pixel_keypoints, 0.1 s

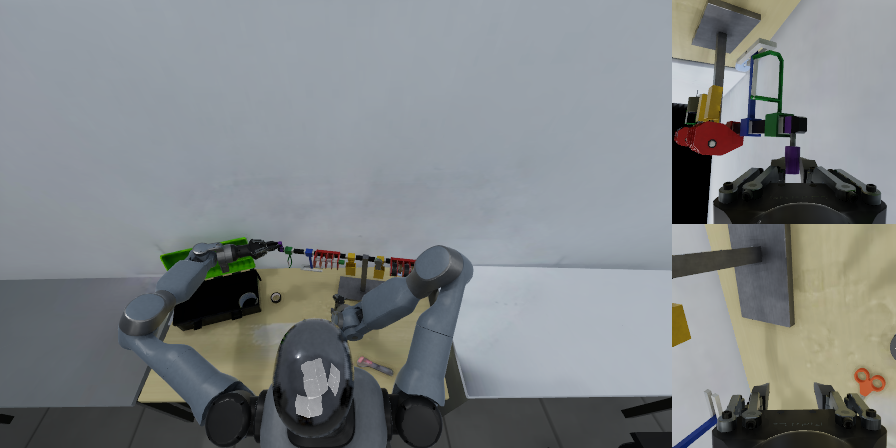R -13 330 1174, -24 5 97, -16 98 -9, 46. L -243 88 1187, 92 -15 37, -37 -66 65, 15. Camera 1242, -3 -68 -74

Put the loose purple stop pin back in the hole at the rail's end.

R504628500498603500496631500 L414540504443529500444534508
